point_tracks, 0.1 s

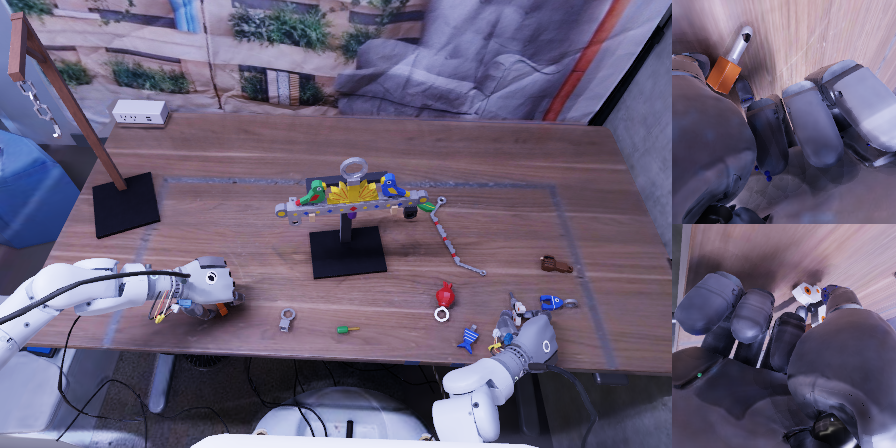R 385 192 917, 7 -8 99, -100 -4 7, 24, tips -48 -147 238, -45 -177 238, -19 -135 143, 4 -133 146, 21 -137 140. L -248 179 935, -21 28 94, 82 -48 32, 31, tips -81 146 216, -82 188 217, -35 141 113, -14 141 110, 7 145 107. Camera 881, 0 -58 -81
0: (540.9, 333.5, 0.798)
1: (528.8, 315.4, 0.916)
2: (507.5, 314.2, 0.919)
3: (-0.048, -0.147, 0.238)
4: (-0.045, -0.177, 0.238)
5: (-0.019, -0.135, 0.143)
6: (0.004, -0.133, 0.146)
7: (0.021, -0.137, 0.140)
10: (218.6, 300.7, 0.823)
11: (231.8, 300.7, 0.944)
12: (210.5, 313.4, 0.927)
13: (-0.081, 0.146, 0.216)
14: (-0.082, 0.188, 0.217)
15: (-0.035, 0.141, 0.113)
16: (-0.014, 0.141, 0.110)
17: (0.007, 0.145, 0.107)

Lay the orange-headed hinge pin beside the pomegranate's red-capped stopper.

0: (541.1, 333.4, 0.798)
1: (529.5, 315.4, 0.915)
2: (507.0, 314.2, 0.918)
3: (-0.048, -0.148, 0.238)
4: (-0.045, -0.177, 0.237)
10: (219.7, 301.1, 0.826)
11: (230.3, 302.8, 0.945)
12: (213.9, 312.6, 0.932)
13: (-0.078, 0.151, 0.215)
14: (-0.079, 0.182, 0.216)
16: (-0.014, 0.141, 0.109)
